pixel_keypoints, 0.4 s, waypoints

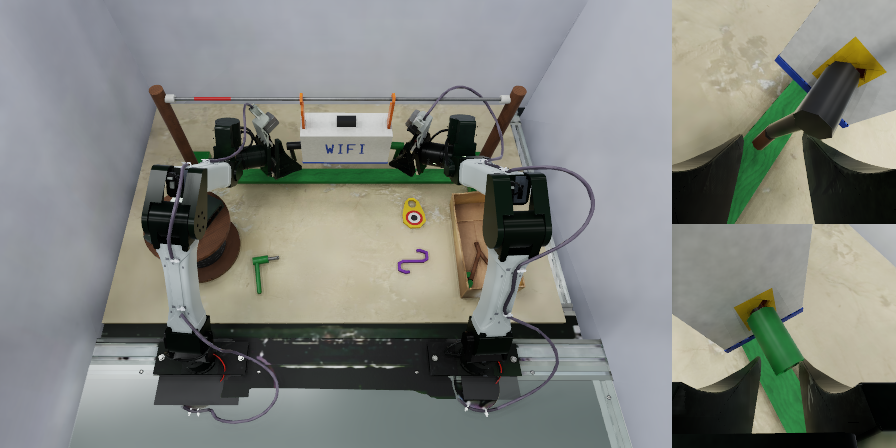R 159 -177 1087, -82 -25 51, 50 -75 43, 33. L -116 -166 1103, 85 -23 47, 52 48 -70, 55. Camera 957, 1 -48 -88

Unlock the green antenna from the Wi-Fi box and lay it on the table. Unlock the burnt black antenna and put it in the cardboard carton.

R602412499556407501564390498 L415420500463416503452402498
